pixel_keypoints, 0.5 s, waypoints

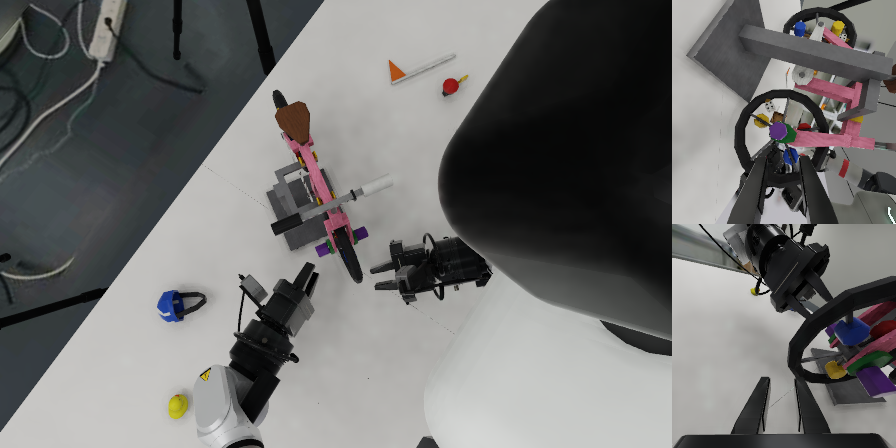R 84 104 844, -93 23 28, -28 -95 -16, 25. L -44 93 792, 41 -82 40, -15 -50 -86, 31. Camera 928, 0 -16 -99

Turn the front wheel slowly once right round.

R592555524535588511530560517 L446666500473566497479584503
